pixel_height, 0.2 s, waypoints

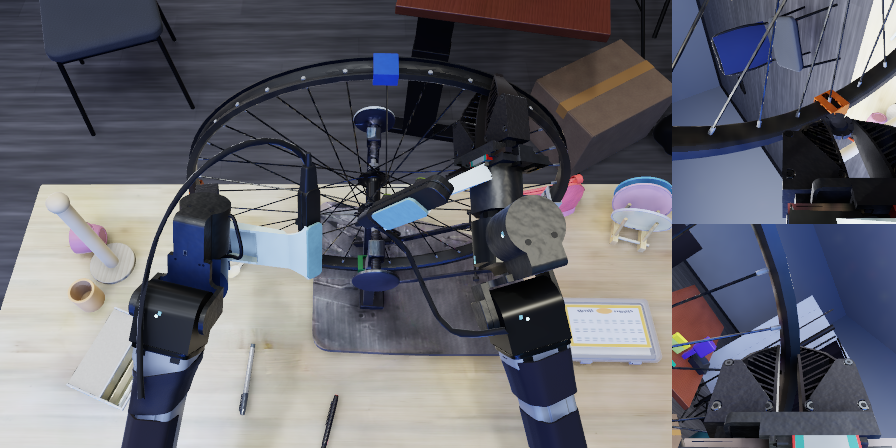R 166 489 448, 0 -28 96, 42 -87 -25, 17. L -208 704 417, -18 52 83, -2 84 -53, 28. Camera 1117, -2 88 48, 100 3 0

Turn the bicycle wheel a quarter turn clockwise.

R489083630502501500497 L211209406497499500494
